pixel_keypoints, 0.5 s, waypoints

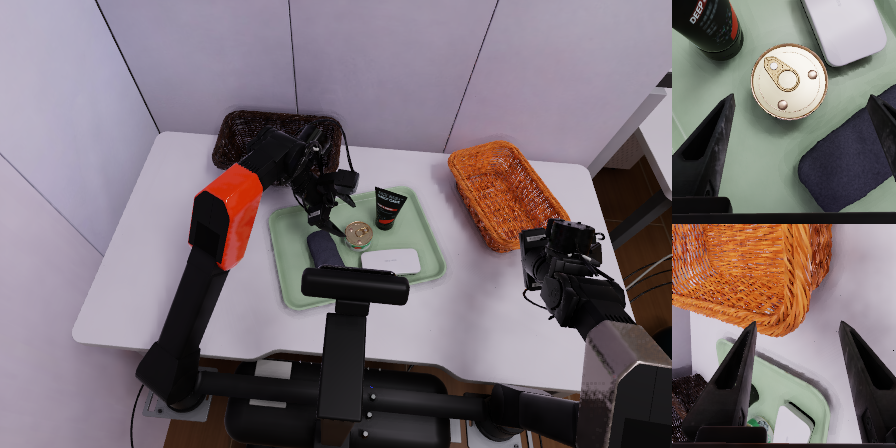R 388 53 843, 11 -19 97, 19 97 17, 51. L 23 -11 900, 67 54 51, -27 81 -52, 80. Camera 855, 2 -53 -85

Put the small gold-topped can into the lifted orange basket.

R697552573680507563685549560 L487471546515540554523489548
